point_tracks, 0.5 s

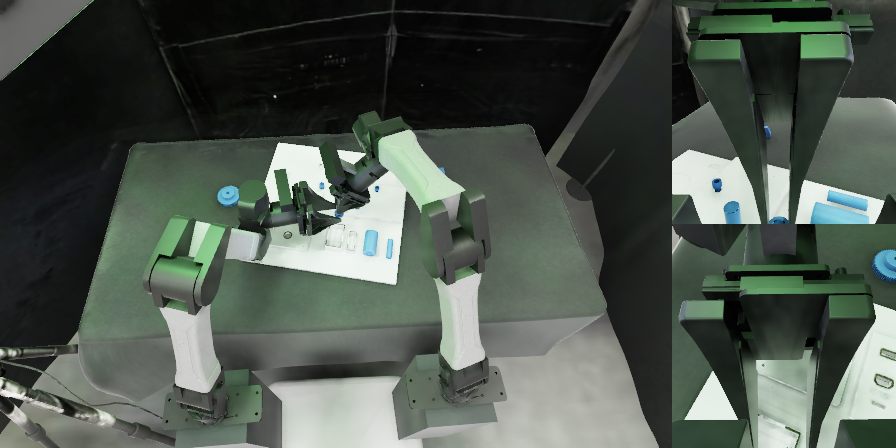R 11 -36 933, -67 51 54, -23 -83 51, 12. L -3 -23 941, 98 -18 13, 22 84 -49, 36. Camera 889, -2 -51 -86
0: (378.0, 179.0, 0.868)
1: (342.2, 213.9, 0.925)
2: (339.1, 202.9, 0.941)
10: (284.1, 223.4, 0.926)
11: (337.3, 224.3, 0.928)
12: (332.1, 204.4, 0.955)

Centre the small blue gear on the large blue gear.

0: (378.1, 179.1, 0.868)
1: (342.0, 213.0, 0.926)
2: (339.4, 204.2, 0.939)
10: (284.5, 222.2, 0.928)
11: (337.6, 222.7, 0.930)
12: (332.1, 202.9, 0.958)
